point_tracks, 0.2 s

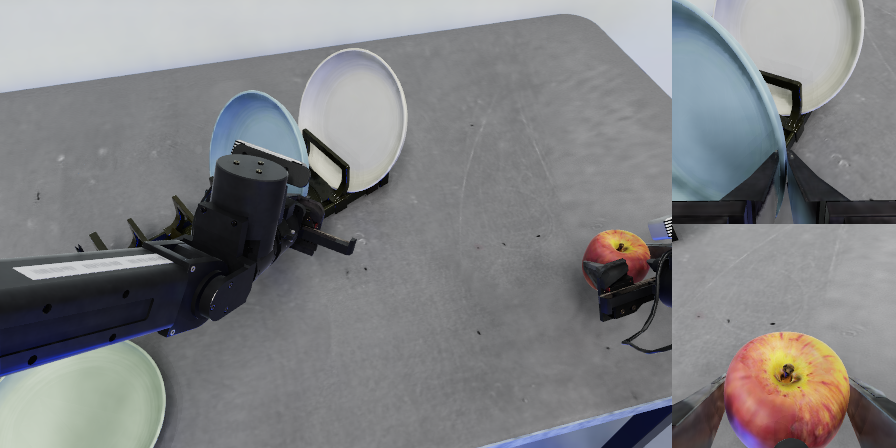R 329 43 674, -28 -21 94, 94 -26 23, 70. L -41 -25 683, 28 -31 91, 92 34 -17, 5. Camera 617, 0 -65 -76
0: (708.5, 293.3, 0.562)
1: (585.1, 270.9, 0.664)
2: (648.7, 250.1, 0.684)
10: (260.8, 236.3, 0.574)
11: (310.9, 206.0, 0.681)
12: (291.8, 199.0, 0.685)

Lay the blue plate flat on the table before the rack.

0: (708.5, 293.3, 0.562)
1: (589.7, 269.4, 0.665)
2: (644.5, 251.5, 0.683)
10: (281.3, 222.8, 0.535)
11: (329.9, 191.5, 0.642)
12: (313.4, 185.6, 0.645)
